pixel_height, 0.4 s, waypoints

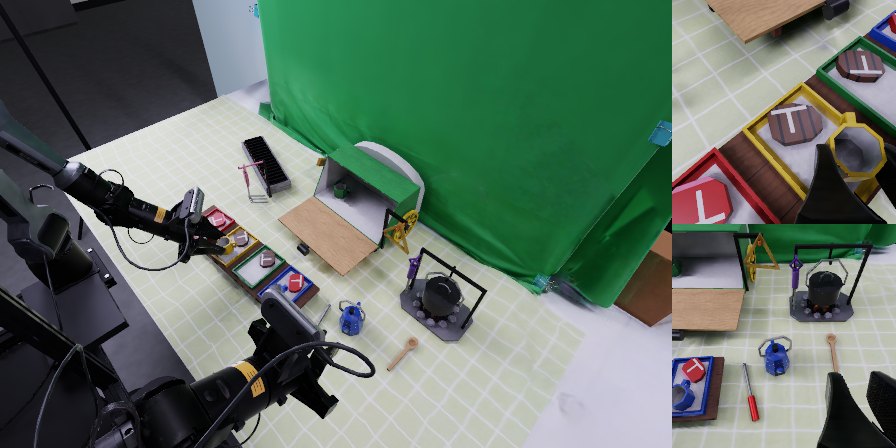R -13 481 200, 59 56 58, 70 -1 -71, 20. L -261 636 498, 75 66 9, 11 0 -99, 32. Camera 698, 0 75 66, 100 0 0

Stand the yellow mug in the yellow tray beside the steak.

R326345215499500501501 L220246056499500501493
